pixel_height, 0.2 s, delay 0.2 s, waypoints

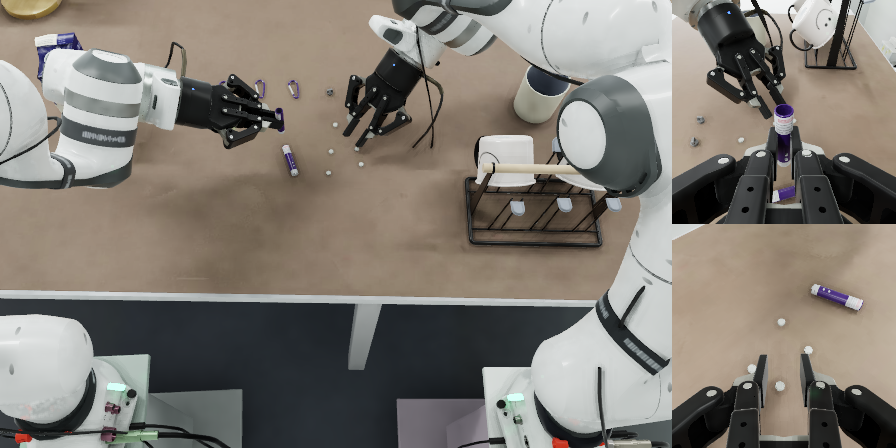R 45 952 596, -54 64 -55, -71 1 71, 29. L -93 866 570, 91 41 5, 5 0 -100, 12. Camera 998, 1 91 40, 100 -1 0

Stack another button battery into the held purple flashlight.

R357142021502494499499 L275120132500500500488
